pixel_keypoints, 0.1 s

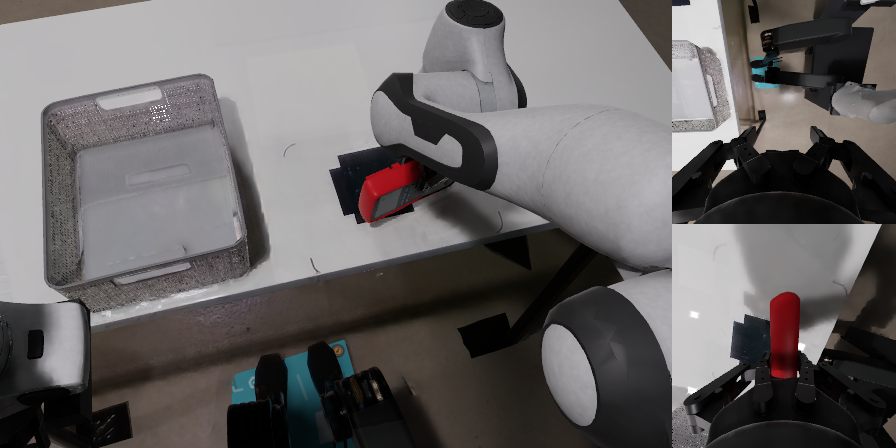R 132 -86 986, -10 50 86, 50 77 -40, 37. L -267 189 566, -1 51 86, 22 84 -50, 85. Camera 901, 0 -51 -86

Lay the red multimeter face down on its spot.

R612369482579424475587438494
